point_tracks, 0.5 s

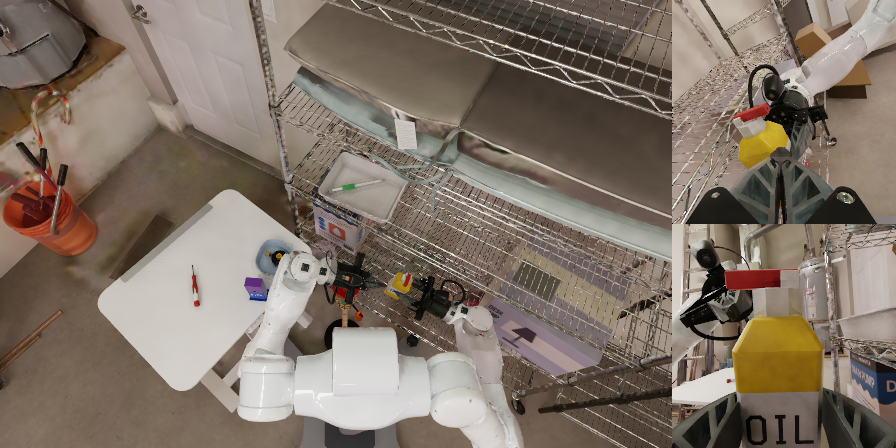R 194 193 1206, -90 -44 4, 40 -77 50, 46. L 133 180 1135, 91 28 30, -27 96 -5, 0. Camera 1297, -1 -49 -87
0: (433.7, 303.4, 1.201)
1: (395.2, 295.3, 1.189)
2: (401.9, 277.2, 1.222)
10: (344.5, 275.9, 1.098)
11: (380.8, 289.0, 1.134)
12: (382.6, 282.3, 1.135)

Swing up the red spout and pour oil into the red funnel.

0: (433.7, 303.4, 1.201)
1: (397.6, 288.9, 1.201)
2: (399.6, 283.4, 1.211)
10: (346.2, 269.9, 1.097)
11: (382.8, 285.1, 1.126)
12: (384.7, 278.4, 1.129)
